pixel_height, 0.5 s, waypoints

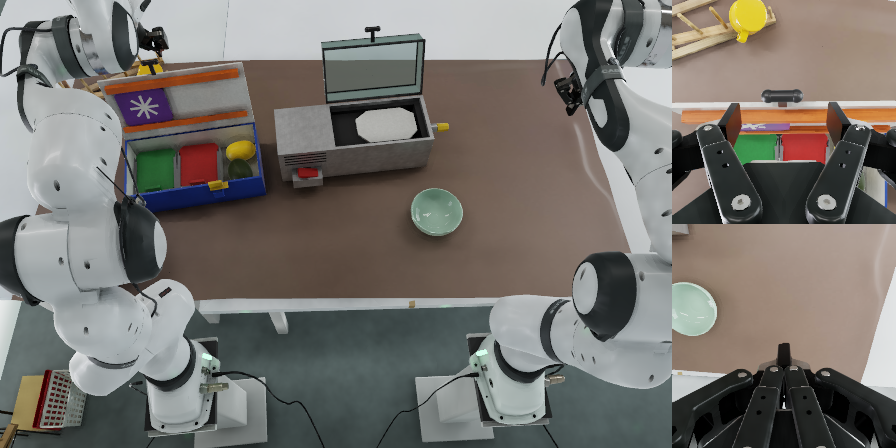R 489 788 658, 1 100 0, 99 -1 11, 0. L -441 820 842, -7 91 41, 99 0 17, 70. Camera 1163, 0 90 44, 100 0 0

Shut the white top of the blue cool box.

R571109376 L150064296499500500499
